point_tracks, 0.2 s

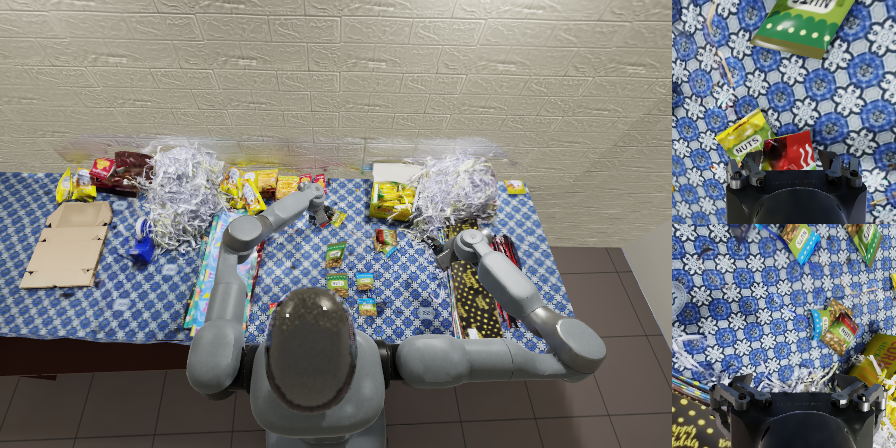R 345 113 1290, -19 15 97, -52 -86 3, 101. L -52 -15 1518, 14 29 95, -89 46 -1, 72. Camera 1339, 1 -48 -88
0: (443.0, 251.7, 1.174)
1: (435.8, 267.8, 1.288)
2: (418.9, 240.3, 1.292)
10: (319.2, 212.1, 1.404)
11: (315.0, 225.5, 1.517)
12: (333.5, 215.9, 1.518)

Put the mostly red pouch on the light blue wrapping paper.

0: (443.1, 251.6, 1.174)
1: (435.8, 267.8, 1.288)
2: (418.9, 240.3, 1.292)
10: (319.1, 211.7, 1.404)
11: (315.4, 224.8, 1.517)
12: (332.8, 215.8, 1.518)
